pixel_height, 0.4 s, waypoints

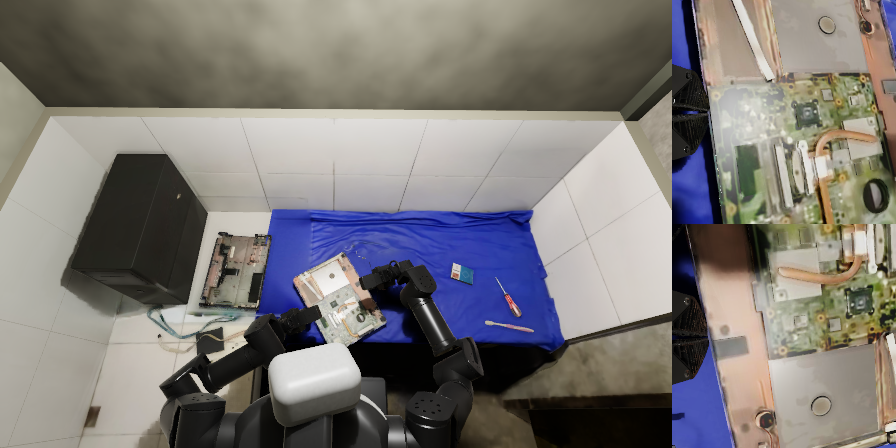R 118 1300 413, -39 91 11, -32 -25 91, 0. L -108 1300 290, 33 86 38, 38 24 -89, 0. Camera 1343, 0 88 47, 100 0 0

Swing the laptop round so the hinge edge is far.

R357281045502479500500 L317315063504493495500
